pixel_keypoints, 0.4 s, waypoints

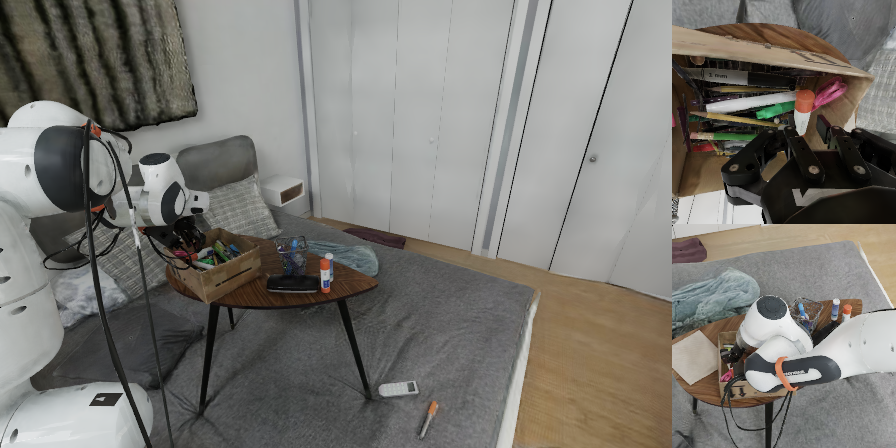R -446 70 1064, -3 66 75, -84 -42 33, 34. Camera 597, -1 -91 -41

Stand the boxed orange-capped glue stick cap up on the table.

R352508534367549532358539529
